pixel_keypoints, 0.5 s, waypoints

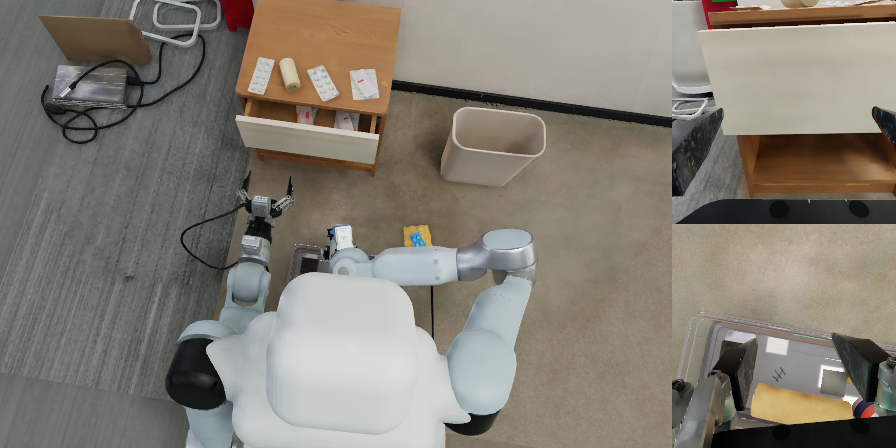R 3 68 1431, -10 -11 99, 99 -10 9, 57. L -168 -131 1263, 12 -92 38, 99 13 0, 101. Camera 1549, 1 -30 -95

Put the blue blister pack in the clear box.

R554525559532515551553507552
